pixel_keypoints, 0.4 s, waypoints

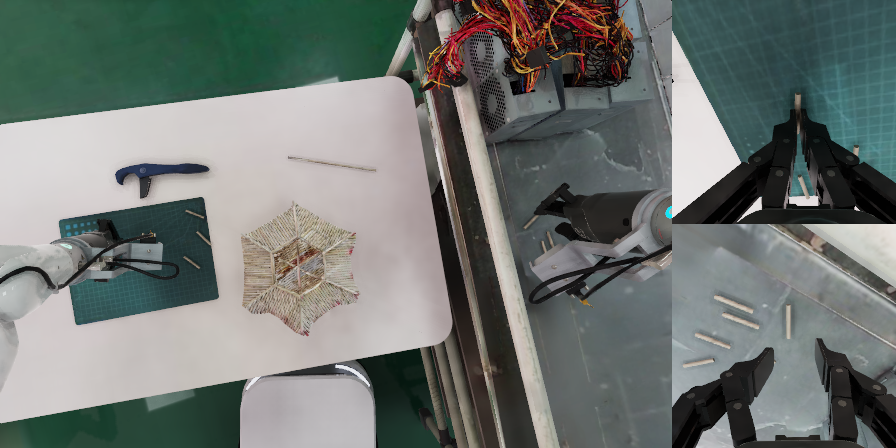R 339 -8 633, 3 -2 100, -69 -73 0, 35. L -439 44 820, -21 -4 98, -7 100 3, 3. Camera 865, 7 -7 -100

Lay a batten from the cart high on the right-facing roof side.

R756495519721509516700477516 L261542464285538470286525470
